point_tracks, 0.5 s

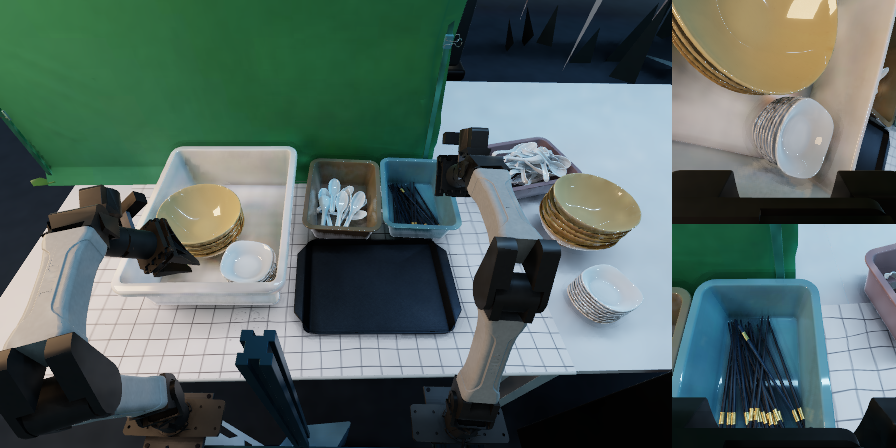R 297 -80 915, 3 -7 100, 100 5 -2, 40. L -317 92 735, 42 16 89, 76 -60 -25, 24. Camera 832, 1 -63 -78
0: (460.7, 193.6, 0.796)
1: (434.5, 193.8, 0.916)
2: (456.7, 194.9, 0.914)
10: (139.0, 262.5, 0.628)
11: (197.4, 260.2, 0.730)
12: (184.3, 271.7, 0.741)

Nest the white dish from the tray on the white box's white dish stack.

done
